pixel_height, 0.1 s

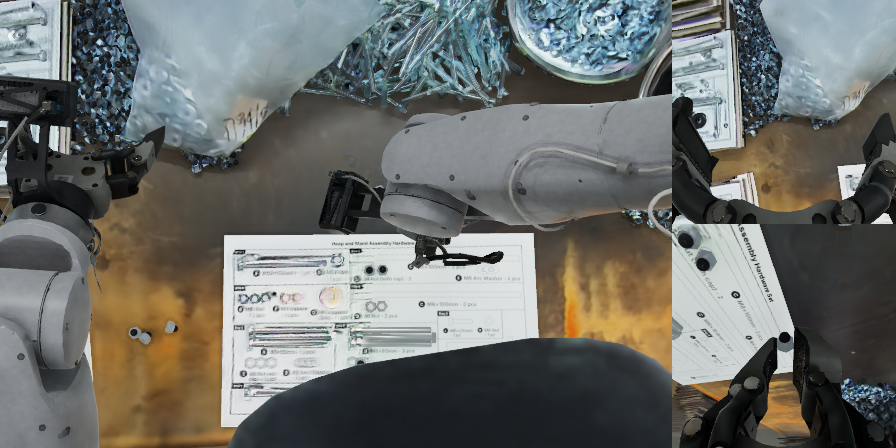R 118 991 175, 11 99 -2, 25 -1 97, 12. L -241 806 246, 4 57 82, 100 2 -6, 121. Camera 1047, 0 98 18, 100 0 0

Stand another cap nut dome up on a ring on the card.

R427251063504499518493
